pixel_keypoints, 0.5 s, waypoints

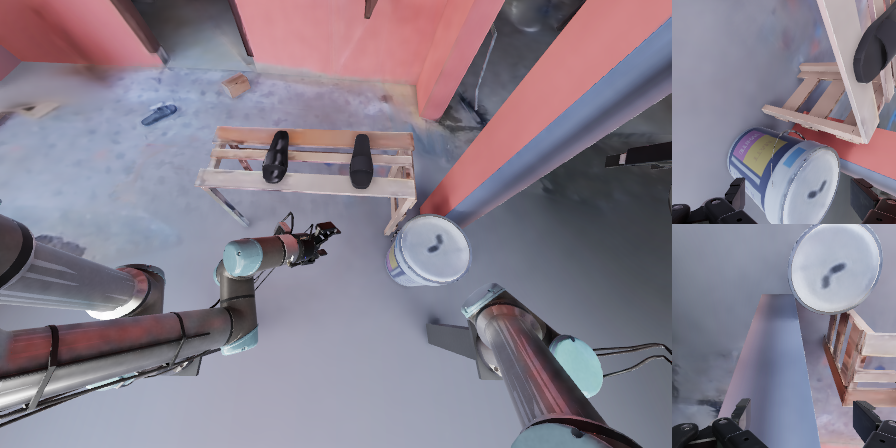R 569 -119 408, 0 -11 99, -100 -3 -1, 86. L -13 56 675, 62 -4 79, 48 -77 -42, 87. Camera 1178, -1 -38 -92

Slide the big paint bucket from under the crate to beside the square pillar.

done
